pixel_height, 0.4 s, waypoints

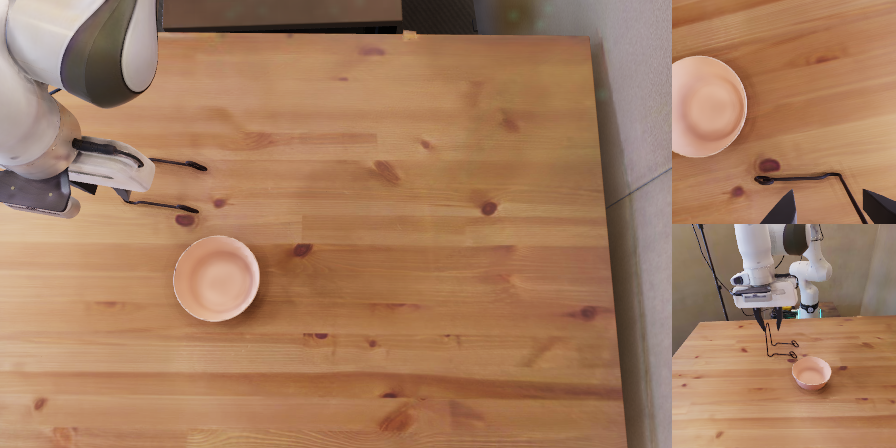R -314 798 240, 9 100 -5, -98 9 19, 49. Camera 954, 0 97 23, 100 1 0

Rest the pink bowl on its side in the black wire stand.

R164263079498505477501
